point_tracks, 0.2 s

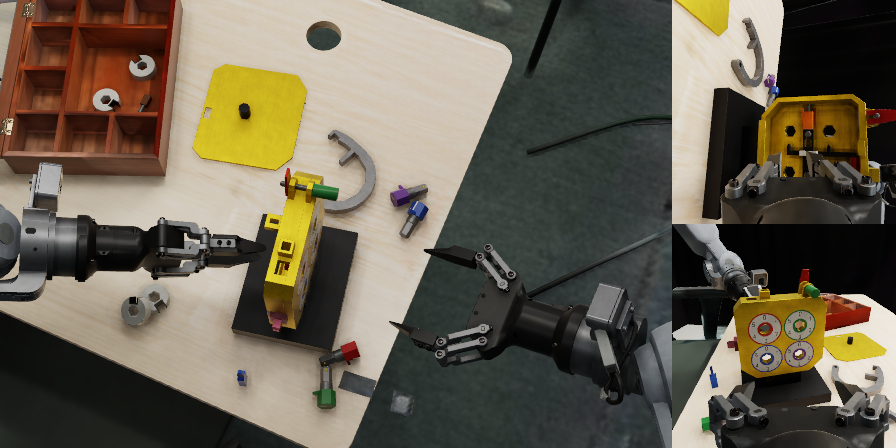R 81 68 946, -84 -24 49, 44 -83 35, 90. L -92 31 978, 96 4 28, 27 -37 -89, 28. Camera 1015, 0 -39 -92
0: (515.7, 320.1, 0.887)
1: (389.4, 331.4, 0.927)
2: (431.7, 244.3, 0.965)
10: (142.9, 249.2, 0.945)
11: (257.4, 244.7, 0.957)
12: (249.1, 259.5, 1.000)

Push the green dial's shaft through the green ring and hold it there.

10: (141.1, 256.2, 0.933)
11: (257.1, 253.3, 0.950)
12: (246.7, 267.7, 0.993)
